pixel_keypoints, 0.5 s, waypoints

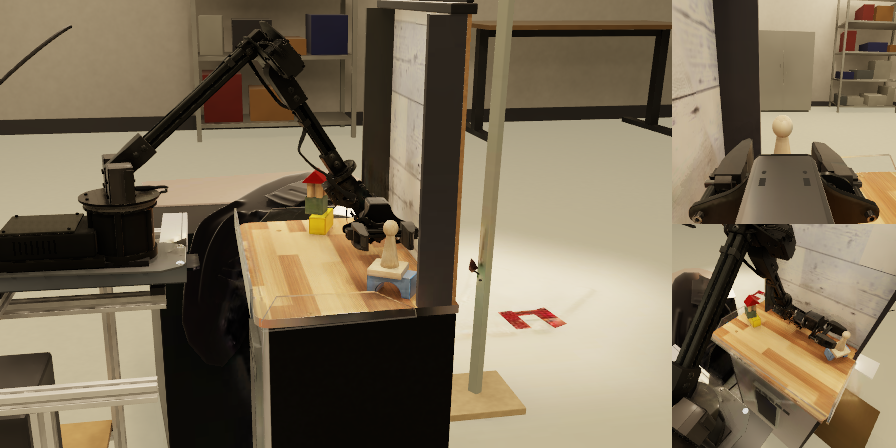R 66 21 970, 12 25 -96, -99 1 -12, 55. Camera 375, 0 -95 -30

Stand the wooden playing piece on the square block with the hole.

R530473516574506519515507519
